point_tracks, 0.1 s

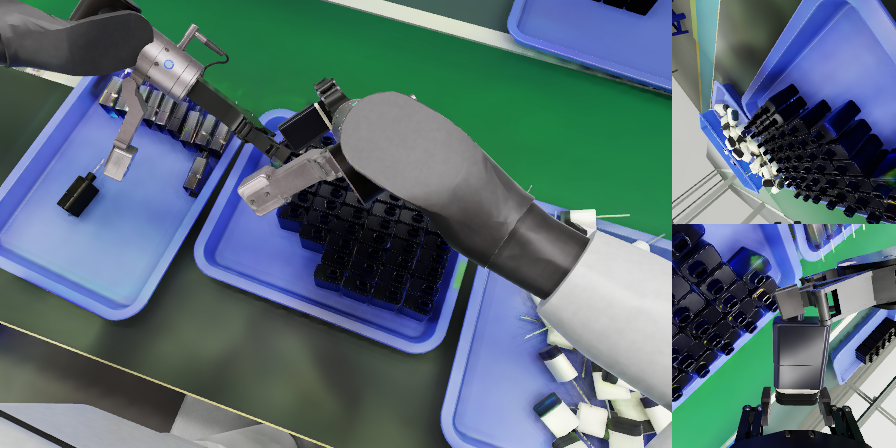R 0 -152 656, -17 -35 92, -54 -75 -38, 45. L -76 -99 670, 76 55 35, -16 -36 92, 11. Camera 763, 0 -35 -94
0: (354.4, 124.4, 0.546)
1: (349.4, 129.3, 0.669)
2: (322.6, 88.0, 0.644)
10: (203.6, 93.7, 0.628)
11: (278.9, 148.0, 0.684)
12: (280.2, 153.2, 0.655)

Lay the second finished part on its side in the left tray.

0: (365.9, 115.6, 0.543)
1: (358.9, 121.5, 0.666)
2: (332.6, 79.4, 0.641)
10: (203.6, 93.7, 0.628)
11: (279.1, 148.9, 0.679)
12: (280.0, 152.2, 0.661)
